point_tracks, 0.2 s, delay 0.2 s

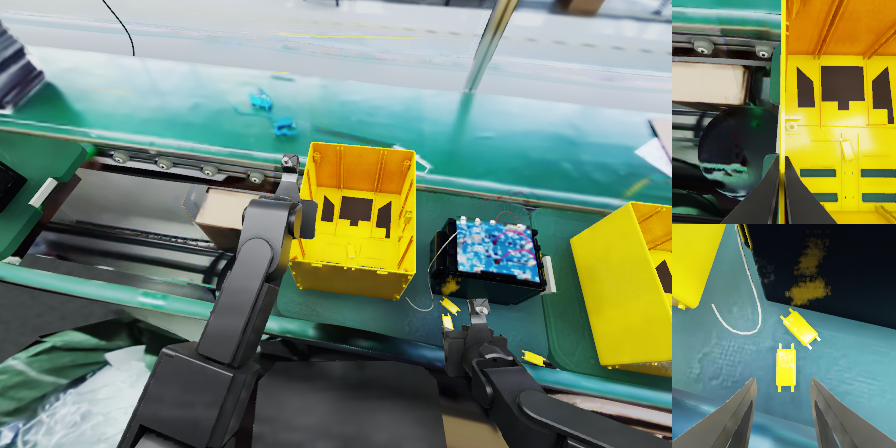R 238 215 598, -4 -14 99, 100 -5 4, 41. L -78 -17 597, 8 -7 99, 99 11 -8, 3. Base. Camera 667, -1 -48 -88
0: (487.4, 368.3, 0.479)
1: (439.8, 332.2, 0.597)
2: (469.6, 330.2, 0.599)
10: (281.1, 218.7, 0.477)
11: (302.8, 216.1, 0.596)
12: (291.5, 214.8, 0.597)
base: (0.000, 0.000, 0.000)

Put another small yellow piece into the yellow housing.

0: (482.9, 361.5, 0.494)
1: (437.3, 327.6, 0.612)
2: (467.2, 325.6, 0.614)
10: (281.2, 218.8, 0.477)
11: (302.1, 216.0, 0.596)
12: (292.3, 214.9, 0.597)
